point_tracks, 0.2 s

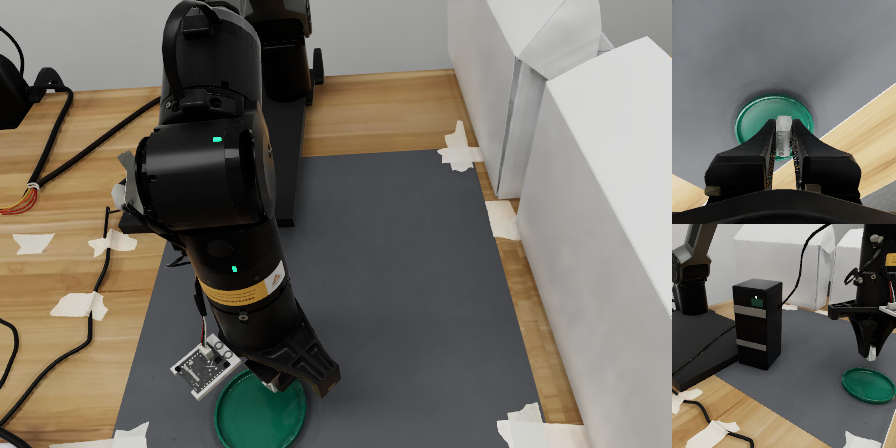R -51 126 413, 9 70 71, 72 44 -53, 12. Camera 450, -9 -64 -77
0: (246.8, 284.8, 0.328)
1: (265.3, 358.9, 0.421)
2: (289.7, 381.2, 0.405)

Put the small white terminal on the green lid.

0: (231.1, 305.6, 0.330)
1: (257.2, 377.7, 0.421)
2: (272.3, 392.4, 0.410)
